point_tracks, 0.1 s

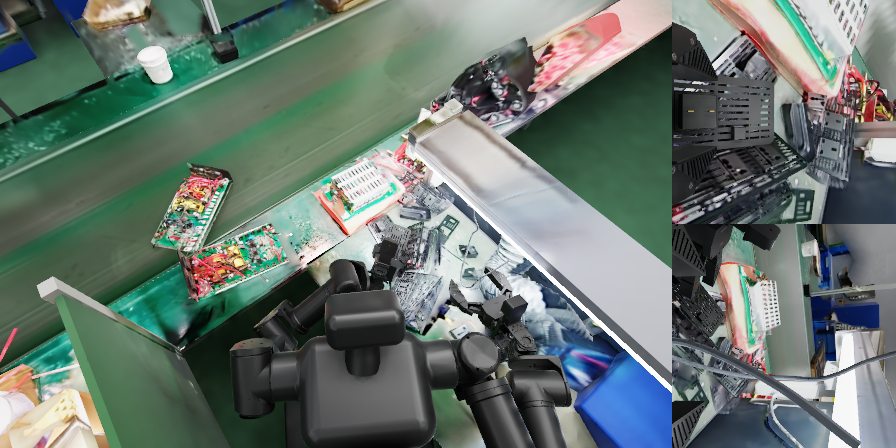R 369 135 1112, -35 -65 68, 93 -30 19, 108. L 194 90 1348, 27 -32 91, 92 35 -14, 63. Camera 1278, -2 -49 -87
0: (490.7, 304.2, 1.031)
1: (445.2, 278.5, 1.100)
2: (484.1, 264.1, 1.125)
10: (387.0, 264.4, 1.239)
11: (403.4, 254.2, 1.342)
12: (380.8, 245.6, 1.354)

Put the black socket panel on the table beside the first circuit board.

10: (387.1, 264.1, 1.245)
11: (403.2, 254.0, 1.348)
12: (381.1, 245.5, 1.360)
